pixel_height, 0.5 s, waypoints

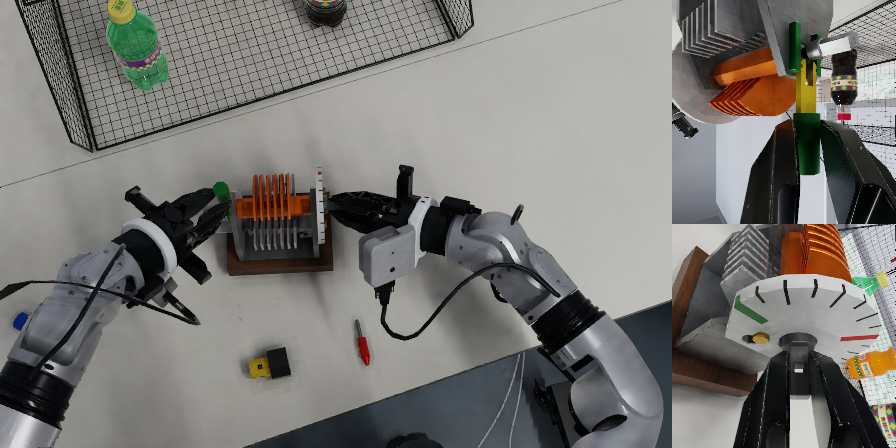R 3 804 286, -89 31 34, -3 -78 63, 10. L -122 762 276, 55 50 67, -77 -1 64, 14. Camera 917, 0 95 31, 100 0 0

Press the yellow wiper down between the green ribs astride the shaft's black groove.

R339206113500500500490 L219205148500501500486
